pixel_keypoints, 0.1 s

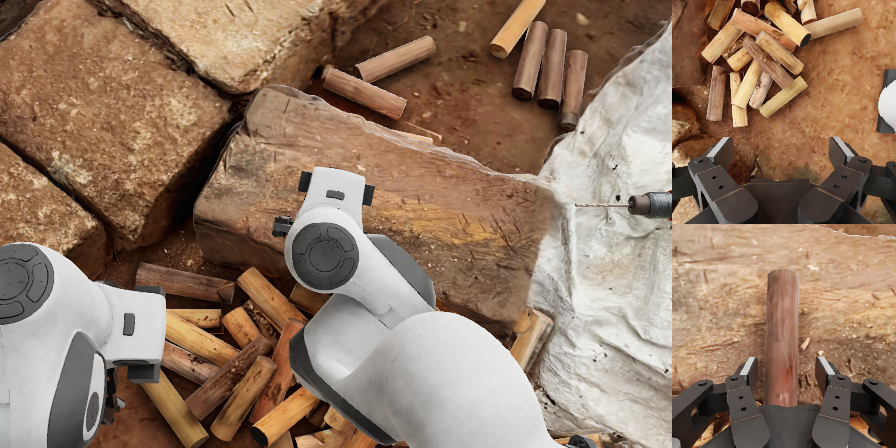R -15 11 1234, -1 -7 100, 98 21 2, 52. L -243 154 1001, 3 33 94, -1 94 -33, 85. Camera 1326, 0 -33 -94

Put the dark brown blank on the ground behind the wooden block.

R485520510460501509513520509
